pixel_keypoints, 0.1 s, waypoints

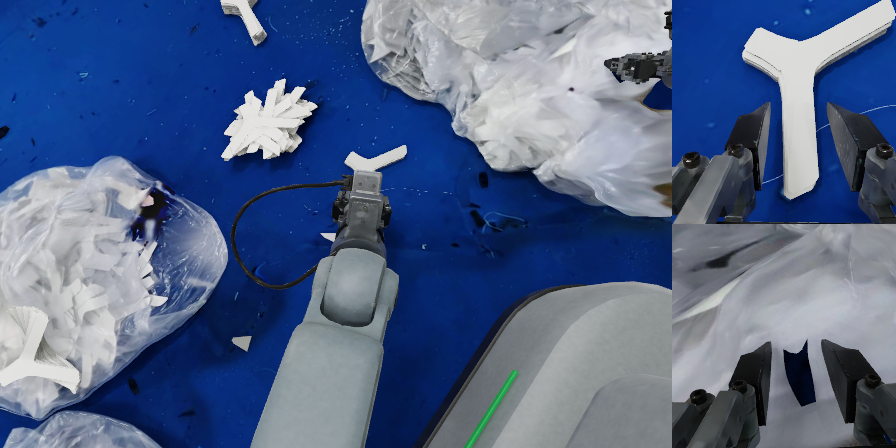R 464 -265 705, -6 -40 91, 100 -9 2, 33. L 49 -66 765, 8 -48 87, 99 12 -3, 35. Camera 758, 0 -22 -98

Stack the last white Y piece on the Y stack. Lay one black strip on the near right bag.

R845264443766259452802254452 L524489456544443462509437462
